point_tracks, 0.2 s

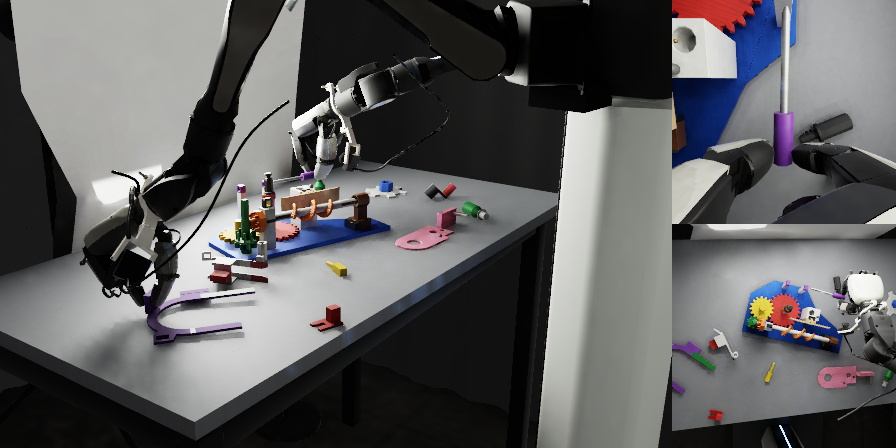R -46 -106 1625, -14 97 21, -60 -25 76, 13, tips -13 -91 78, -13 -52 82, -23 -74 14, -41 -74 7, -58 -73 -5. L -276 114 1163, 23 86 45, -94 8 33, 10, tips 14 -89 75, 14 -53 75, 18 -72 14, 35 -73 4, 53 -71 -3. Camera 492, 0 -95 -31
0: (321.9, 115.6, 1.601)
1: (318.6, 174.7, 1.613)
2: (309.6, 171.6, 1.638)
3: (-0.013, -0.091, 0.078)
4: (-0.013, -0.052, 0.082)
5: (-0.023, -0.074, 0.014)
6: (-0.041, -0.074, 0.007)
7: (-0.058, -0.073, -0.005)
10: (122.0, 231.2, 1.110)
11: (141.8, 301.0, 1.168)
12: (159.2, 300.1, 1.158)
13: (0.014, -0.089, 0.075)
14: (0.014, -0.053, 0.075)
15: (0.018, -0.072, 0.014)
16: (0.035, -0.073, 0.004)
17: (0.053, -0.071, -0.003)

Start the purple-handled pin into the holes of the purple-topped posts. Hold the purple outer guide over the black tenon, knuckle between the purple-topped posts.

0: (320.9, 115.3, 1.599)
1: (315.7, 173.8, 1.616)
2: (310.1, 171.9, 1.631)
10: (122.0, 231.3, 1.109)
11: (144.7, 300.8, 1.167)
12: (156.3, 300.2, 1.160)
13: (0.014, -0.089, 0.076)
